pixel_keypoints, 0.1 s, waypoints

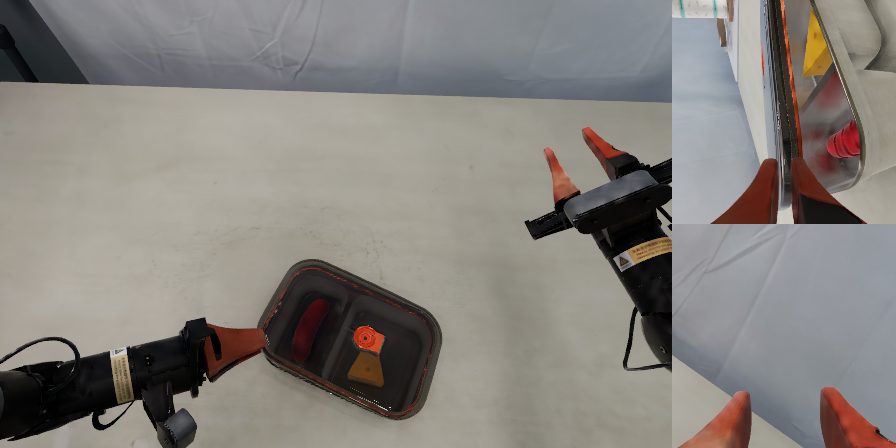R 271 -86 513, -25 -84 47, 83 -44 -34, 37. L -99 143 534, 88 -13 45, -30 59 75, 7. Camera 648, 0 -50 -86

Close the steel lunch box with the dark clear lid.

R791522500707408502761368499 L313726530413690530417680538
